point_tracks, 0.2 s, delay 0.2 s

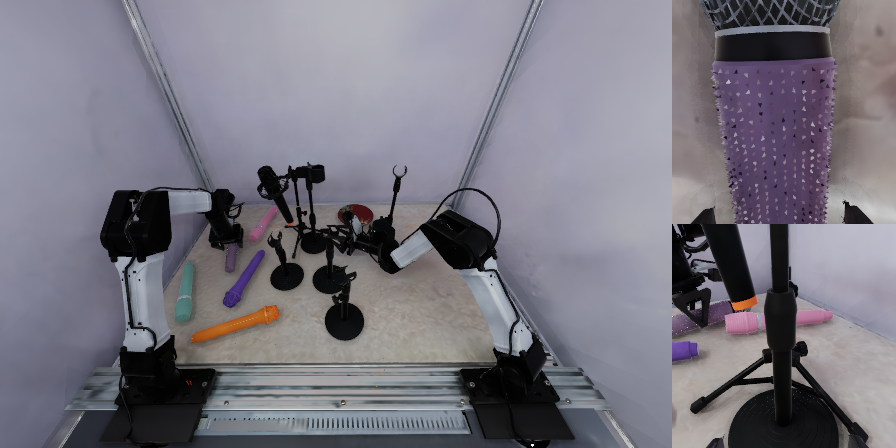R -5 33 831, -87 -27 40, 48 -57 66, 57. L -396 85 880, -5 63 77, 98 -13 17, 58. Camera 662, 0 -76 -65
0: (365.3, 243.5, 0.782)
1: (329.1, 239.9, 0.805)
2: (339.6, 226.9, 0.856)
10: (221.7, 226.7, 0.787)
11: (242.9, 244.8, 0.886)
12: (221.2, 247.8, 0.873)

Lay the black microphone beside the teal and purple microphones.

0: (365.3, 243.5, 0.782)
1: (329.0, 239.9, 0.805)
2: (339.6, 226.9, 0.856)
10: (219.8, 222.9, 0.774)
11: (242.1, 240.3, 0.876)
12: (219.9, 243.5, 0.863)
